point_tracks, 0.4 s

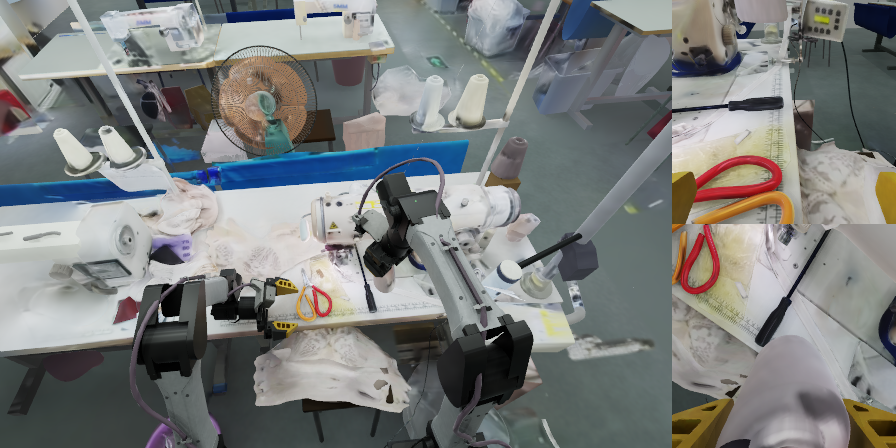R 111 79 767, -11 43 90, 73 -57 36, 50. L -108 212 852, 99 2 13, 7 77 -64, 90. Camera 871, -2 -64 -77
0: (399.1, 238.1, 0.659)
1: (373.8, 268.2, 0.754)
2: (394.8, 249.4, 0.779)
10: (245.0, 308.0, 0.837)
11: (293.2, 328.1, 0.817)
12: (293.7, 288.0, 0.887)

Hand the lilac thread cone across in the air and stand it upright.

0: (351.9, 256.5, 0.688)
1: (335.6, 290.3, 0.770)
2: (341.1, 269.8, 0.802)
10: (245.0, 307.9, 0.837)
11: (293.2, 328.0, 0.817)
12: (293.7, 288.0, 0.887)
